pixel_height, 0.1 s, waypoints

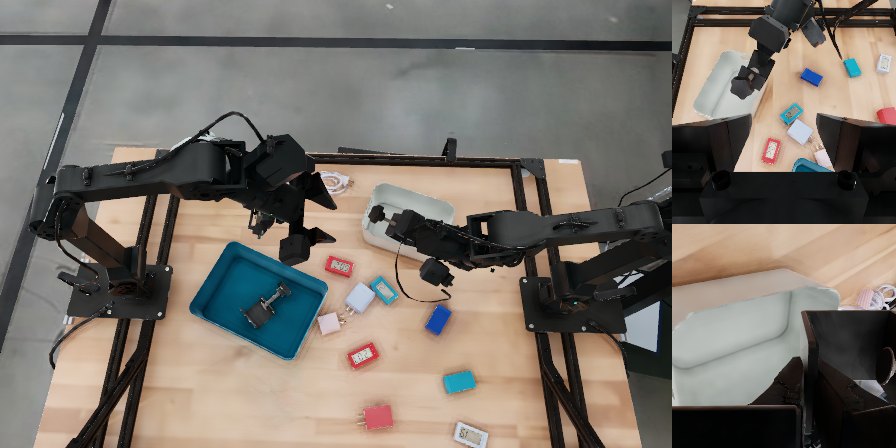R 163 863 378, -41 77 48, -81 -55 21, 4. L -11 723 342, 71 70 -3, -3 -1 -100, 59. Camera 1039, 0 91 42, 100 0 0

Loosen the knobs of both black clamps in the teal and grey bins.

R427217165464500469496 L327221324499502500501
